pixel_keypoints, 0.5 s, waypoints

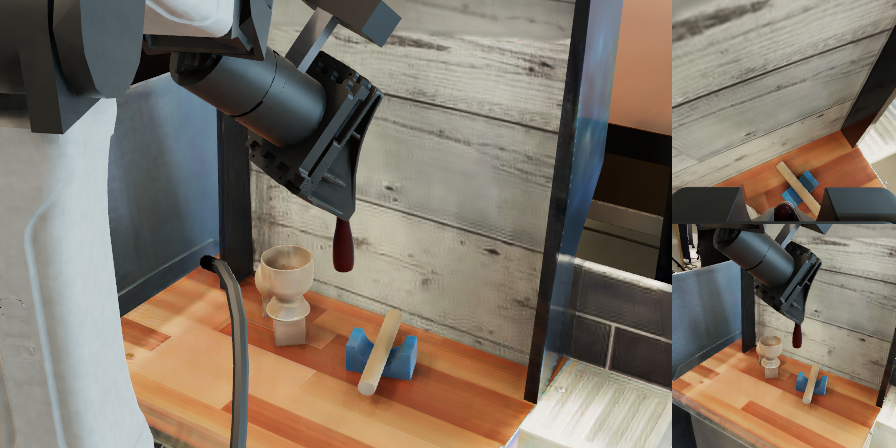R 0 -16 795, 61 35 72, 56 45 -69, 14. Camera 531, 0 -88 -47

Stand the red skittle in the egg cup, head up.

R377368529432426544459441559
